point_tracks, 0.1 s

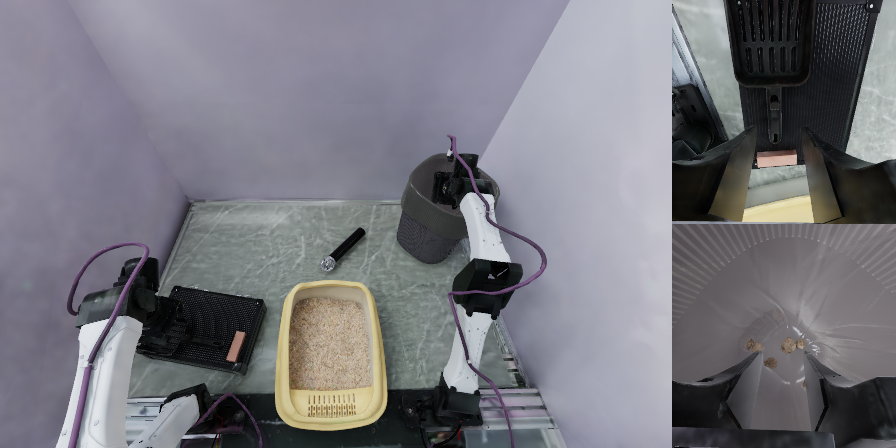R 357 -87 916, 7 -15 99, 99 11 -5, 43. L -406 249 649, -41 44 80, 15 -83 54, 45. Camera 858, 3 -63 -78
0: (452.3, 200.8, 0.798)
1: (430.4, 197.7, 0.918)
2: (448.9, 199.6, 0.915)
10: (164.9, 318.0, 0.553)
11: (176.2, 312.5, 0.666)
12: (163.2, 340.3, 0.631)

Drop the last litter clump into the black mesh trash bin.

0: (457.1, 193.4, 0.760)
1: (434.4, 185.8, 0.876)
2: (453.9, 187.8, 0.873)
10: (165.0, 318.0, 0.553)
11: (176.4, 312.5, 0.666)
12: (163.3, 340.3, 0.631)
